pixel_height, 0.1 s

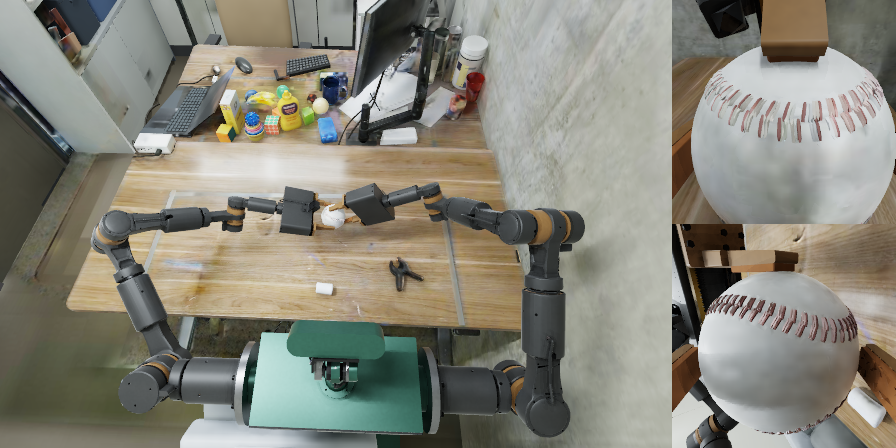R -4 901 572, -87 50 3, 50 87 -2, 69. L -31 910 573, 96 26 -2, -3 1 -100, 72. Camera 1099, -1 86 51, 100 2 0

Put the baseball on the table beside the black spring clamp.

R340215198500500500491
